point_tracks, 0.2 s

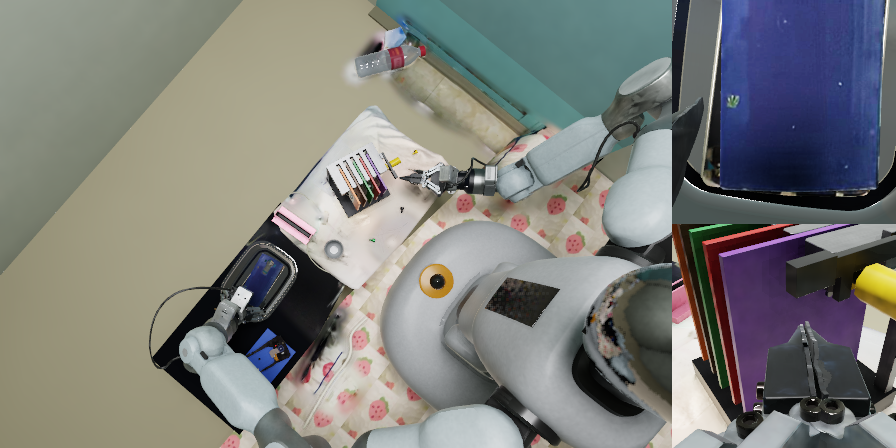R 183 -128 1148, -97 -7 23, 10 -99 11, 0. L -253 209 1247, 20 -27 94, 87 49 -5, 84. Camera 1286, 0 -10 -99
0: (446.3, 180.0, 1.120)
1: (401.6, 181.6, 1.146)
2: (402.1, 174.6, 1.149)
10: (235.6, 311.7, 1.134)
11: (267.4, 301.6, 1.245)
12: (237.7, 284.7, 1.249)

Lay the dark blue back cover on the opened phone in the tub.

0: (440.6, 177.6, 1.116)
1: (395.8, 179.2, 1.142)
2: (396.3, 172.1, 1.144)
10: (235.5, 311.9, 1.134)
11: (268.5, 302.6, 1.244)
12: (236.6, 284.2, 1.249)
